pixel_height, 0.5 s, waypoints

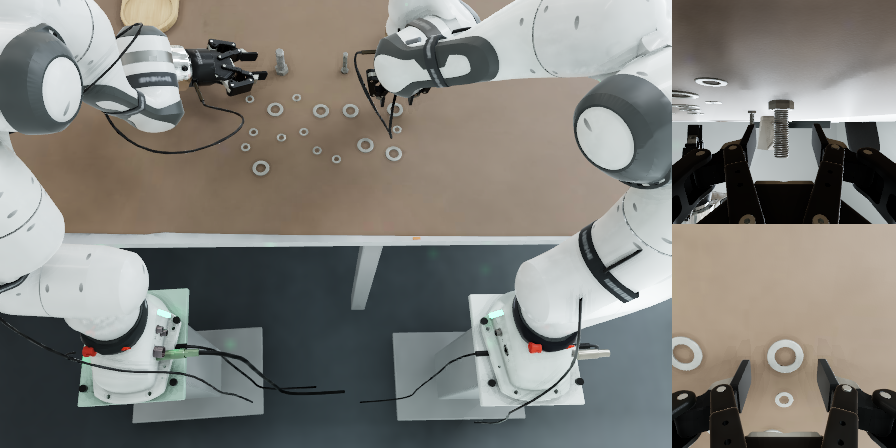R 145 951 671, 0 100 0, 100 0 7, 58. L -157 945 755, 82 42 38, -42 0 91, 54. Camera 985, 1 93 37, 100 -2 0

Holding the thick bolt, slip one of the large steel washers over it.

R396109005500500500501 L281065022500501500501
